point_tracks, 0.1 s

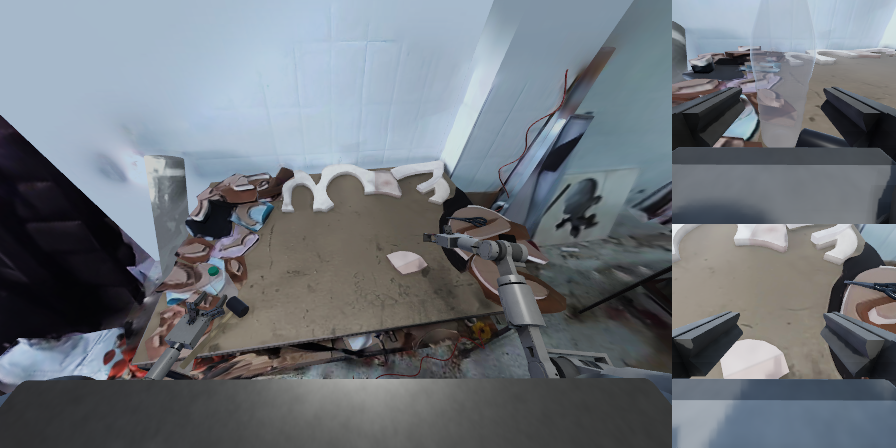R 443 51 979, 0 -7 100, 100 -4 0, 74. L -492 289 891, 16 -56 82, 99 12 -11, 74. Base. Camera 969, 0 -69 -73
0: (448.6, 239.1, 0.859)
1: (424.3, 235.6, 0.979)
2: (445.3, 234.9, 0.979)
10: (195.6, 321.7, 0.793)
11: (226.4, 296.4, 0.886)
12: (205.1, 292.9, 0.896)
base: (0.000, 0.000, 0.000)

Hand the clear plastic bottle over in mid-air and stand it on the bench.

10: (196.5, 320.3, 0.800)
11: (227.0, 295.4, 0.893)
12: (205.8, 291.9, 0.904)
base: (0.000, 0.000, 0.001)
